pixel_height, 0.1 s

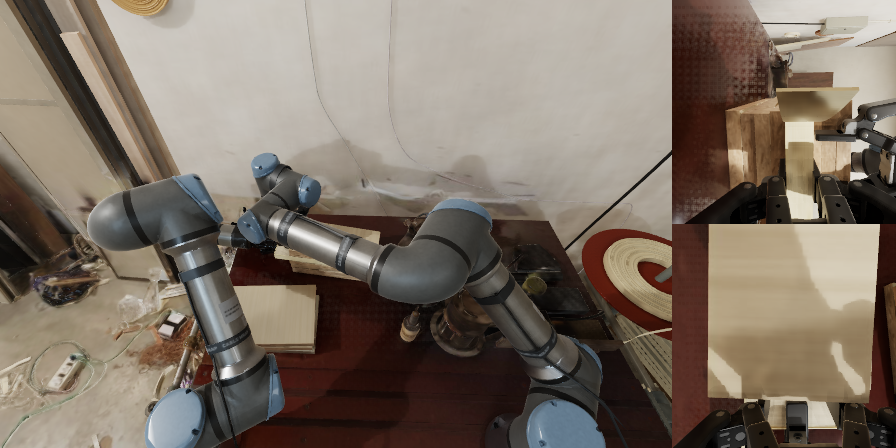R -162 815 655, 9 100 -1, -16 0 -99, 56. L -187 843 660, 99 4 -16, 4 -100 -1, 23. Camera 923, -1 75 66, 100 1 0

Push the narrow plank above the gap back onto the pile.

L272242080500500500477
